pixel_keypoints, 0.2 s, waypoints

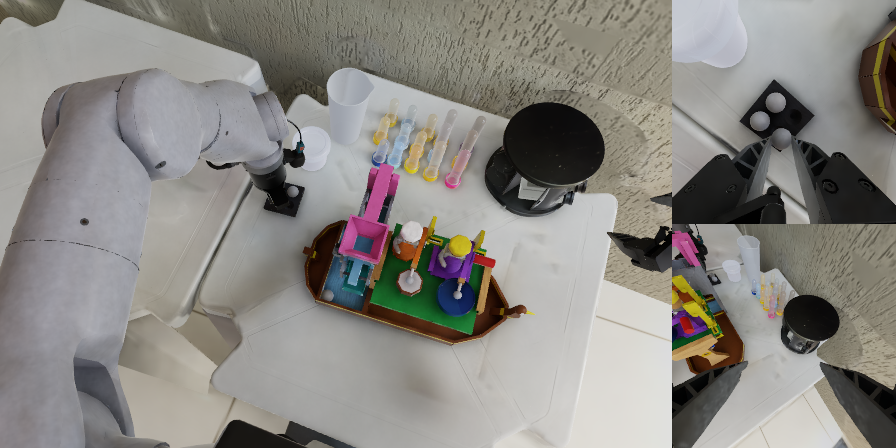R 431 -9 666, -25 -21 94, 81 -59 8, 82. L -131 -53 961, 1 40 92, 43 83 -37, 22. Camera 897, 0 -39 -92

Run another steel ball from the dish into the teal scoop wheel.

R872521500770523500825459500 L426402461436455470432443462
